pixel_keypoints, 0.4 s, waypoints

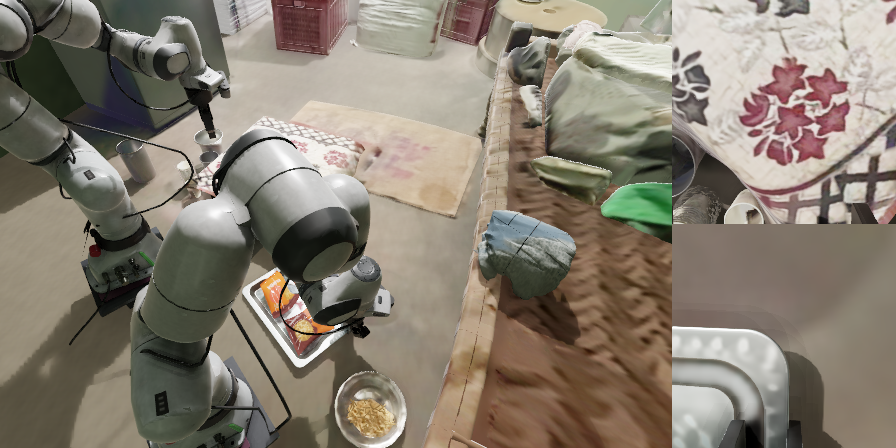R 34 302 1040, -8 60 80, 63 65 -42, 24. L -427 -319 1213, 1 66 76, 36 70 -61, 86. Camera 1008, 0 -66 -75

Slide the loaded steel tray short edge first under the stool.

R448610513451630510453640516 L366313500378373503374350497
